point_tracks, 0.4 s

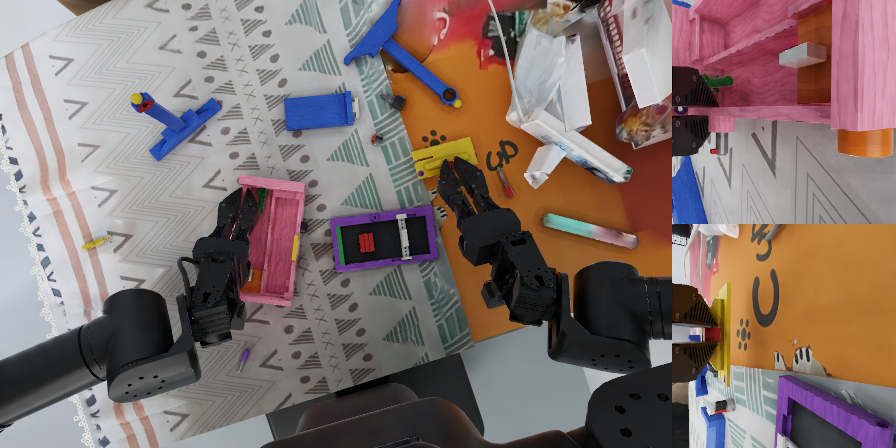R 196 -93 741, -21 -77 60, -97 25 -2, 14. L -160 -44 767, 8 -71 70, -99 -12 -1, 7. Camera 808, 1 1 -100
0: (482.3, 223.5, 0.668)
1: (462.5, 166.1, 0.741)
2: (443.1, 171.2, 0.740)
10: (226.4, 250.5, 0.683)
11: (236.1, 197.6, 0.767)
12: (251.6, 199.4, 0.767)

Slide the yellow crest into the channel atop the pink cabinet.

0: (462.8, 207.2, 0.619)
1: (439.8, 164.3, 0.714)
2: (427.9, 166.5, 0.713)
10: (226.4, 250.4, 0.683)
11: (238.2, 197.8, 0.767)
12: (249.6, 199.2, 0.767)
